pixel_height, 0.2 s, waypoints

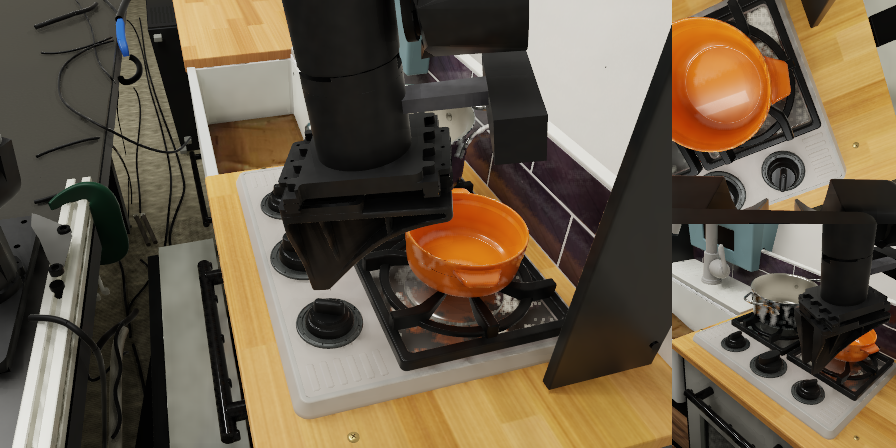R -11 273 311, 18 98 -3, -13 -1 -99, 23. Camera 343, 0 61 79, 100 0 0

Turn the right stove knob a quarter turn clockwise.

R317286048501504503499
